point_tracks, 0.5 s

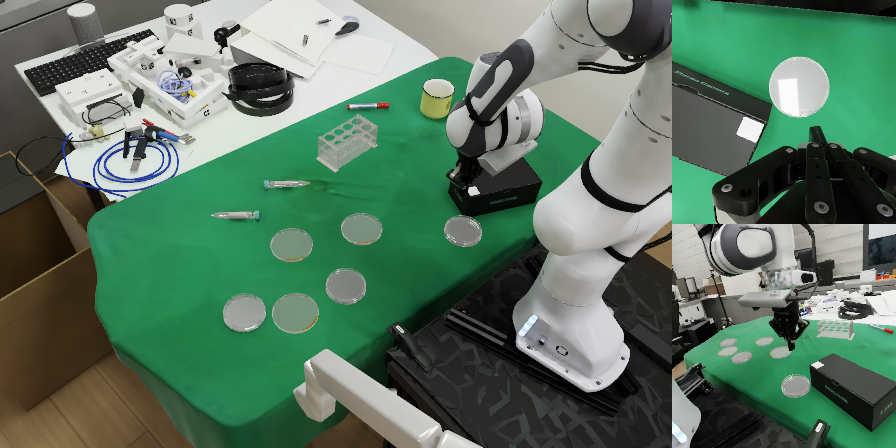R 293 -77 1325, -2 68 74, -77 46 -44, 0. Camera 1053, 1 -68 -74
0: (473.7, 150.2, 1.236)
1: (466.4, 188.5, 1.329)
2: (460.5, 192.3, 1.320)

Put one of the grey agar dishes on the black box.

0: (466.6, 168.5, 1.254)
1: (464.4, 203.5, 1.350)
2: (449.6, 210.3, 1.334)
